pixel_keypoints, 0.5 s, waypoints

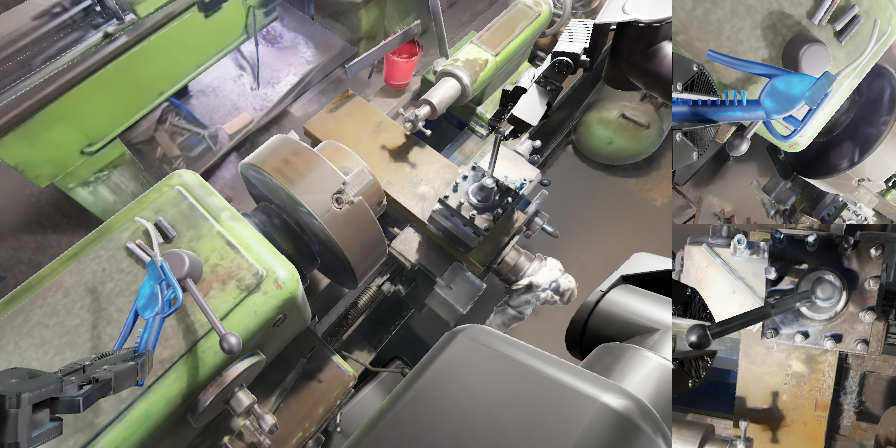R 376 -212 852, -7 31 95, -82 -56 13, 24. L -258 177 483, 35 1 94, 94 1 -35, 22. Camera 662, 0 -42 -91

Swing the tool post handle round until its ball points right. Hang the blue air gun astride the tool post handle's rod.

R710328500685381500678372499 L232699511341665495331659486
